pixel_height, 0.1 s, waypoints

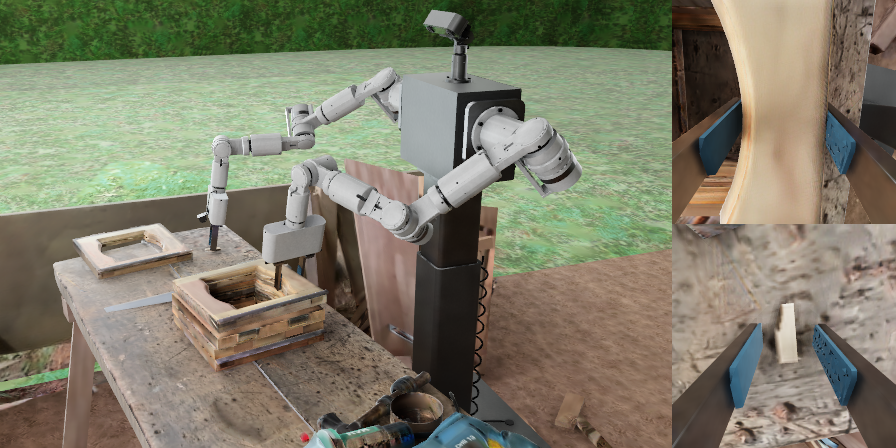R -403 891 2247, -15 99 -5, -26 1 96, 39. L -123 799 1750, -13 97 22, 85 -1 53, 55. Camera 913, 0 34 94, 100 0 0

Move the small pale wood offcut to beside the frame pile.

R213246015500500500499 L289285104500501500459
